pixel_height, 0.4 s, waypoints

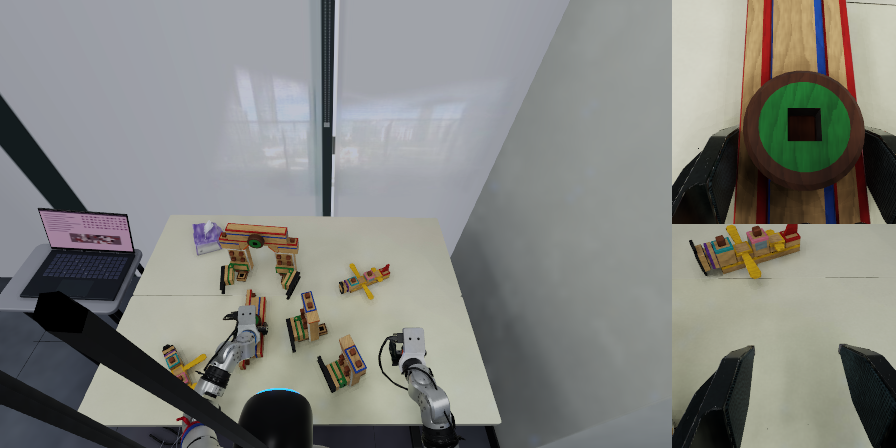R 200 850 370, -3 51 86, 100 1 3, 49. L -236 975 464, -8 71 70, 100 1 10, 64. Camera 1000, 2 73 68, 100 -2 0

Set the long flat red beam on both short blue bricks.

R402340150500500500499 L249321066501500496459
